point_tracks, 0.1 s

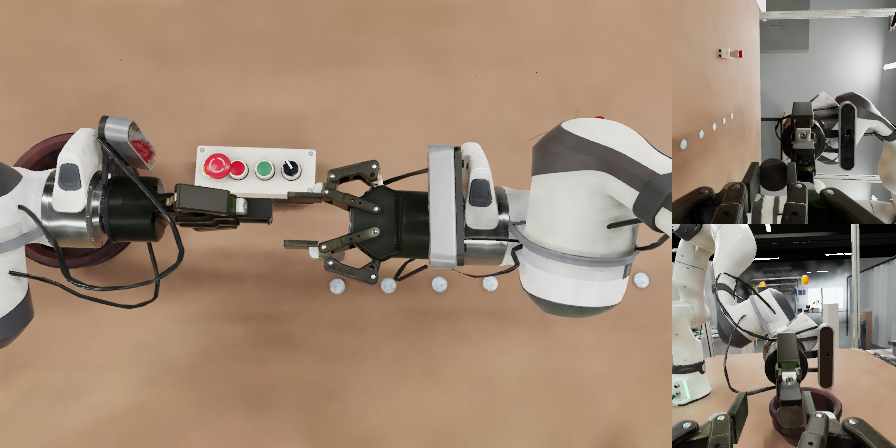R -46 -5 631, -100 -4 1, 4 -98 21, 50. L -86 -14 659, 100 2 6, 7 -19 -98, 27. Camera 892, 2 -18 -98
0: (403.3, 224.4, 0.629)
1: (292.7, 251.1, 0.623)
2: (296.5, 189.2, 0.638)
10: (155.7, 209.5, 0.652)
11: (260.1, 207.0, 0.636)
12: (262.6, 215.7, 0.682)

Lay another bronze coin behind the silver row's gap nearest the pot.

0: (390.6, 216.3, 0.643)
1: (281.6, 237.9, 0.641)
2: (288.1, 177.8, 0.653)
10: (158.5, 206.4, 0.644)
11: (264.2, 203.7, 0.637)
12: (266.0, 207.5, 0.657)
